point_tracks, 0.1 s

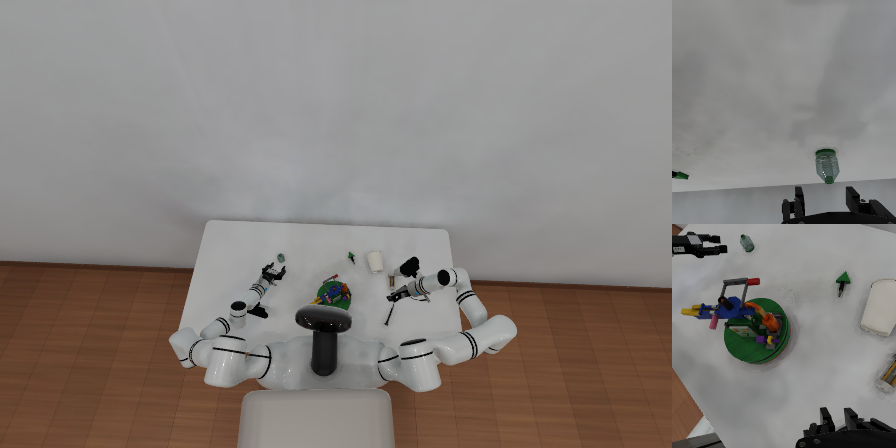R 217 282 1370, -45 35 82, 69 -44 57, 19. L -250 186 1502, 27 -38 89, -95 -27 17, 47. Camera 1473, 1 -50 -86
0: (410.9, 290.1, 1.271)
1: (388.6, 299.2, 1.358)
2: (394.6, 293.5, 1.381)
10: (265.1, 282.2, 1.395)
11: (270.3, 265.2, 1.507)
12: (284.8, 269.8, 1.496)

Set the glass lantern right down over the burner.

0: (410.8, 290.1, 1.271)
1: (388.5, 299.1, 1.358)
2: (394.6, 293.4, 1.381)
10: (264.5, 280.0, 1.406)
11: (269.1, 263.4, 1.518)
12: (283.5, 267.8, 1.508)
